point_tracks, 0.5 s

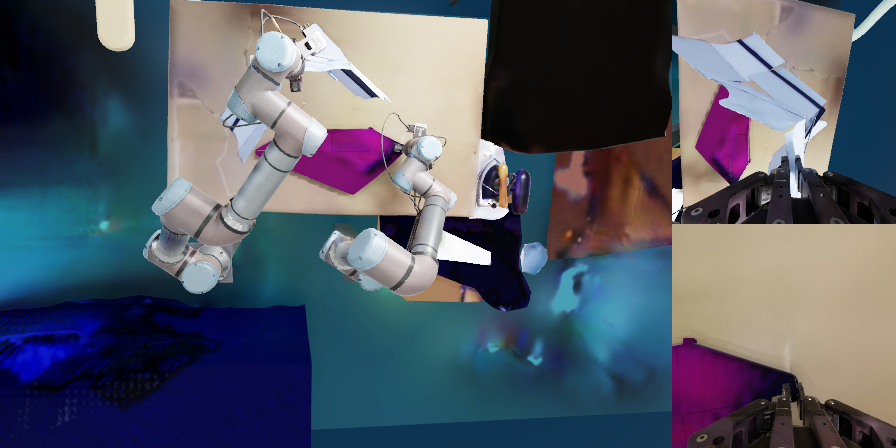R 271 -290 1681, -11 -15 98, 98 13 13, 10. L -102 -420 1164, 8 -23 97, -7 -97 -23, 9. Camera 1956, 11 15 -98
0: (414.0, 149.2, 1.563)
1: (401.5, 149.4, 1.679)
2: (409.0, 150.5, 1.682)
10: (290.5, 63.3, 1.048)
11: (298.0, 63.3, 1.161)
12: (299.0, 74.6, 1.168)

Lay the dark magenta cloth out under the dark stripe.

0: (405.8, 149.0, 1.559)
1: (395.2, 149.4, 1.675)
2: (400.1, 150.1, 1.678)
10: (290.4, 63.2, 1.048)
11: (298.1, 65.0, 1.162)
12: (298.8, 72.8, 1.167)
